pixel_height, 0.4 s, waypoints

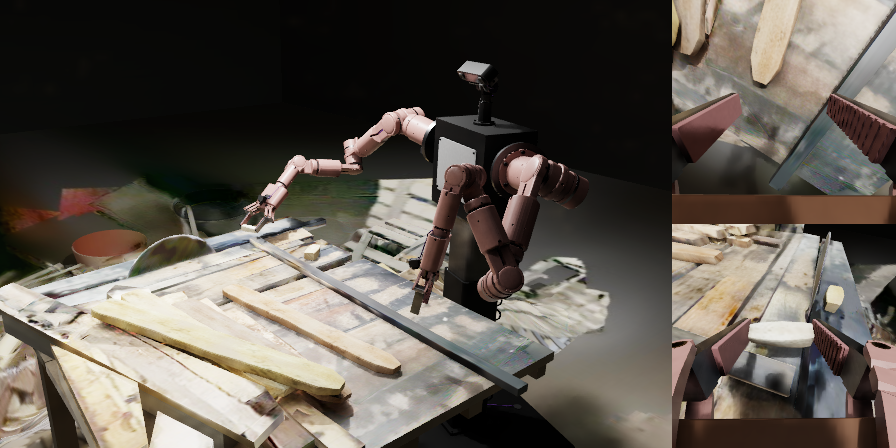R -306 763 2058, -51 54 -67, -82 -7 57, 62. L 198 697 1322, -23 97 -9, 37 17 91, 81. Camera 838, 0 34 94, 100 0 0

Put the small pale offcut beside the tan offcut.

R291231066502482497459 L419308141500500500500
